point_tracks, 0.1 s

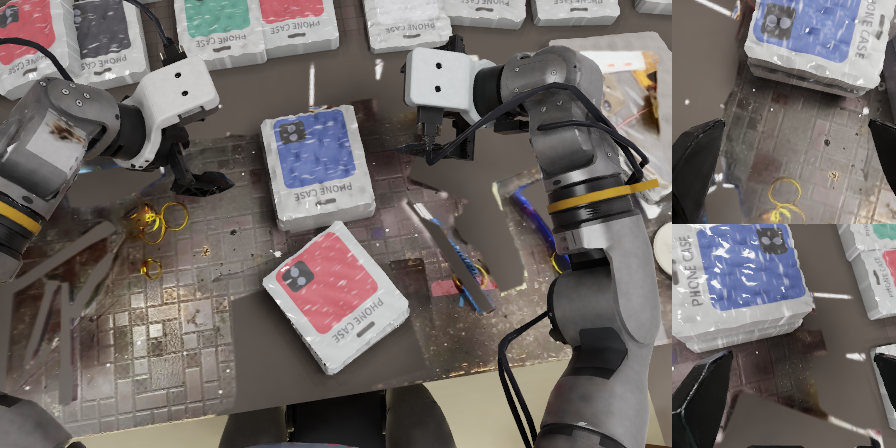R 76 -123 609, -63 -3 77, 7 -100 2, 81. L -132 -78 595, 52 3 85, 43 86 -29, 81. Camera 674, 0 -30 -95
0: (503.8, 92.0, 0.517)
1: (403.9, 156.0, 0.608)
2: (410.4, 62.0, 0.610)
10: (112.0, 129.8, 0.492)
11: (228.0, 190.1, 0.580)
12: (193.0, 111.2, 0.610)

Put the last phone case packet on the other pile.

0: (504.1, 92.0, 0.516)
1: (403.8, 156.3, 0.607)
2: (410.3, 62.1, 0.610)
10: (111.4, 128.3, 0.491)
11: (228.0, 189.0, 0.579)
12: (192.5, 109.0, 0.608)
